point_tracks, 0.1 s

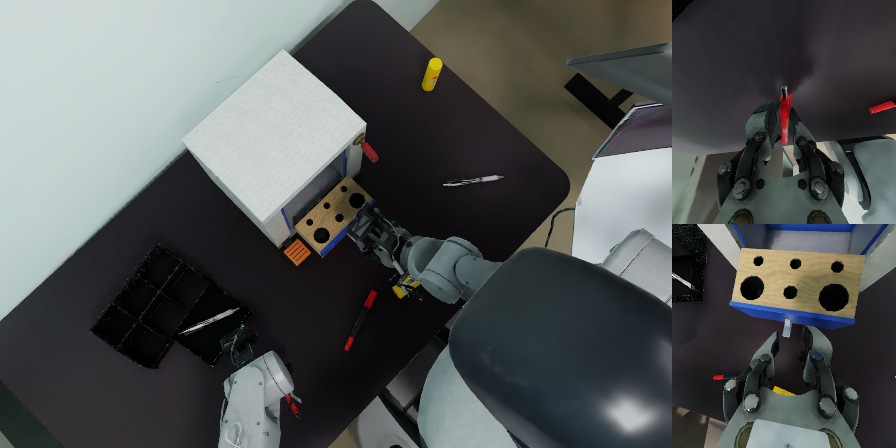R 56 22 1234, -61 -24 76, 59 -77 23, 29. L -125 321 1247, 1 21 98, 85 -52 10, 9. Camera 1334, 0 -19 -98
0: (403.5, 250.6, 1.143)
1: (356.3, 244.2, 1.228)
2: (370.2, 225.6, 1.239)
10: (269.2, 380.6, 1.129)
11: (282.3, 374.0, 1.248)
12: (270.4, 381.5, 1.245)

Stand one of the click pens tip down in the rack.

0: (419.2, 236.0, 1.150)
1: (373.1, 234.3, 1.240)
2: (385.5, 214.6, 1.250)
10: (274.9, 377.0, 1.117)
11: (284.6, 367.0, 1.237)
12: (275.1, 372.3, 1.235)
